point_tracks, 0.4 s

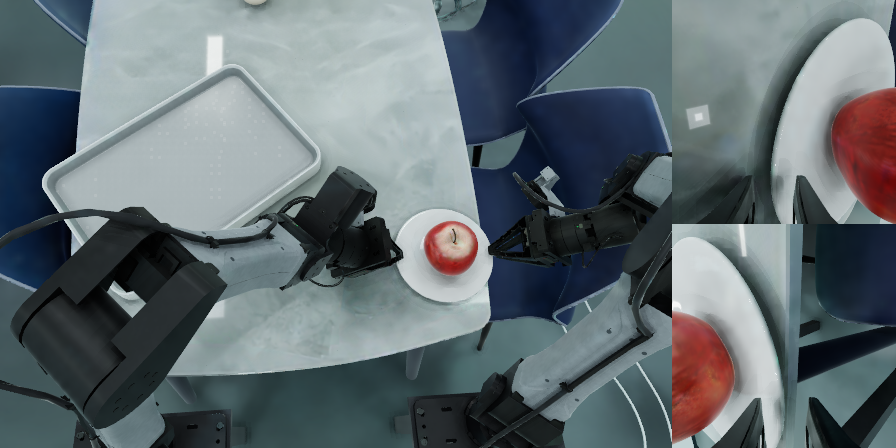R 261 41 751, -74 24 63, 68 26 69, 23. L 85 49 741, 67 17 72, 73 -32 -60, 22. Camera 719, 3 -39 -92
0: (580.8, 232.6, 0.676)
1: (494.5, 246.9, 0.737)
2: (506.3, 252.9, 0.766)
10: (339.3, 245.0, 0.654)
11: (401.0, 251.6, 0.729)
12: (379.8, 259.1, 0.754)

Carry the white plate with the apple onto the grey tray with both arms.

0: (569.7, 233.8, 0.675)
1: (485.6, 248.3, 0.740)
2: (495.2, 253.1, 0.763)
10: (350.7, 245.2, 0.657)
11: (408.9, 252.4, 0.734)
12: (391.4, 258.4, 0.754)
